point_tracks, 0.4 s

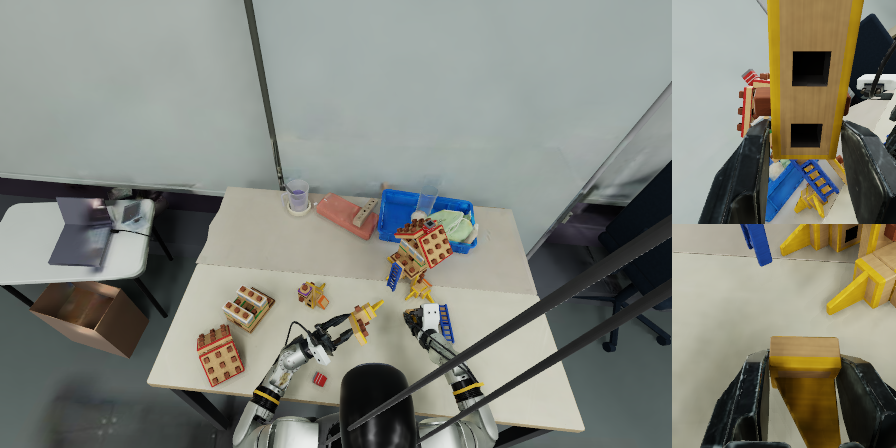R 231 278 1035, -26 -32 91, 96 -3 27, 31. L 36 248 847, 86 -51 4, 51 86 10, 31. Camera 1016, 3 -66 -75
0: (431.3, 338.7, 0.925)
1: (403.4, 315.1, 1.028)
2: (418.3, 313.5, 1.042)
10: (309.2, 347.9, 0.841)
11: (355.3, 331.0, 0.849)
12: (345.2, 314.3, 0.844)

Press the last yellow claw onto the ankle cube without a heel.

0: (435.3, 344.5, 0.899)
1: (402.1, 318.9, 0.985)
2: (406.9, 317.8, 0.996)
10: (309.2, 347.8, 0.841)
11: (352.3, 326.0, 0.848)
12: (348.3, 319.4, 0.845)
